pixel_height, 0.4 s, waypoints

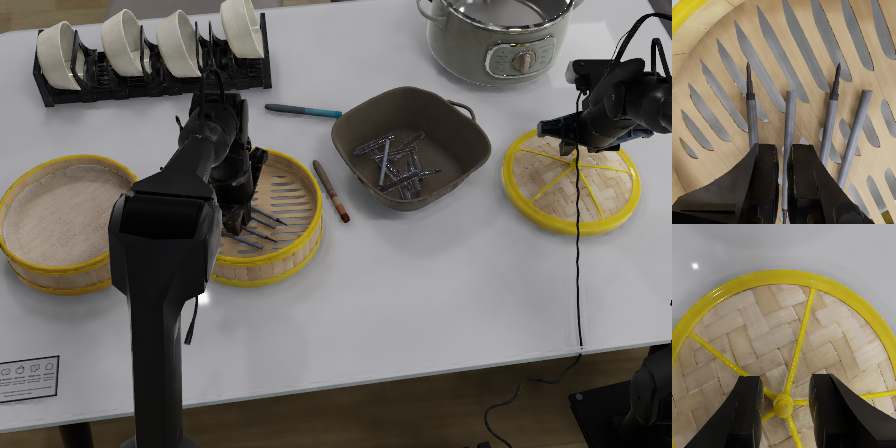R 376 892 812, -2 90 44, 100 1 4, 24. L -136 917 686, 0 100 0, 45 0 89, 4. Camera 966, 1 80 60, 100 -1 0

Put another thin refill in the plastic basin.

R580146074500500500501 L238222041499501500499
